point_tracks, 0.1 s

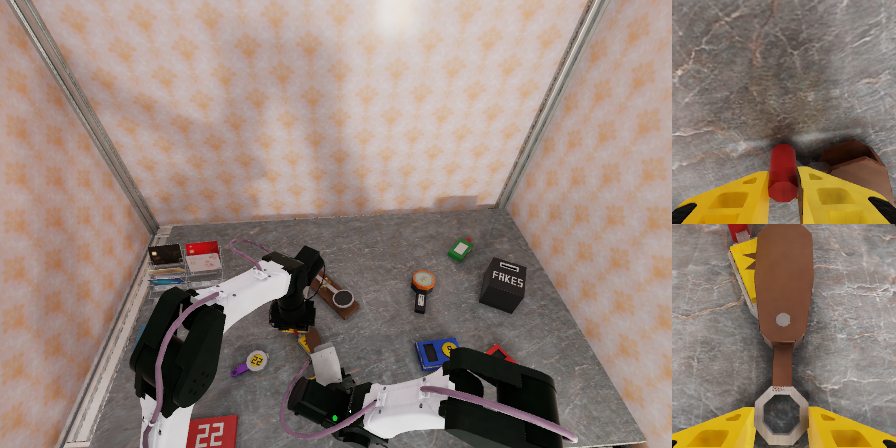R -25 350 754, -22 2 97, 94 -26 22, 26. L -98 256 818, 0 69 73, 100 3 -3, 14. Camera 800, -1 -69 -72
0: (337.0, 404.8, 0.637)
1: (315.5, 381.7, 0.749)
2: (334.5, 374.4, 0.759)
10: (291.5, 303.0, 0.730)
11: (303.1, 328.2, 0.817)
12: (289.6, 327.6, 0.818)

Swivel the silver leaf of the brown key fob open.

0: (337.1, 404.8, 0.637)
1: (317.7, 380.8, 0.750)
2: (332.3, 375.2, 0.758)
10: (284.2, 309.7, 0.717)
11: (294.3, 333.8, 0.805)
12: (286.1, 335.8, 0.802)
